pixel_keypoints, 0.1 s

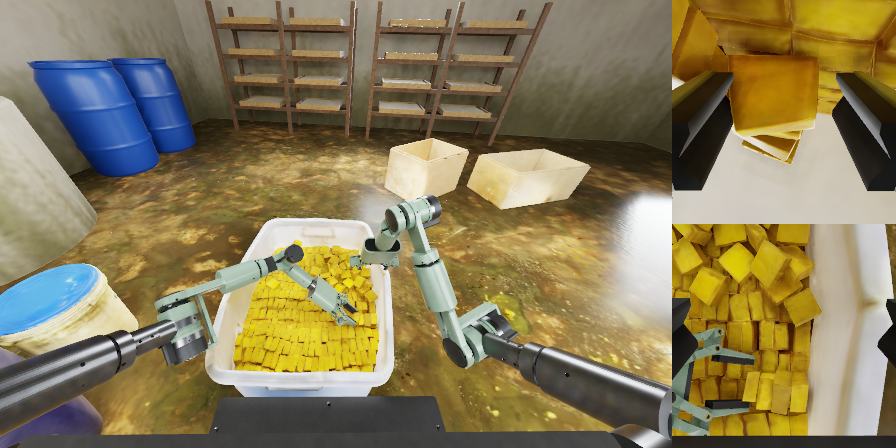R 120 147 773, -1 47 88, 100 1 1, 75. L 61 337 834, 72 64 26, 8 -45 89, 46. Base. Camera 1027, 2 -79 -61

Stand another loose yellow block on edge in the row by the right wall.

R541546500521565500549565500 L493610500517625505516651494 B500500500
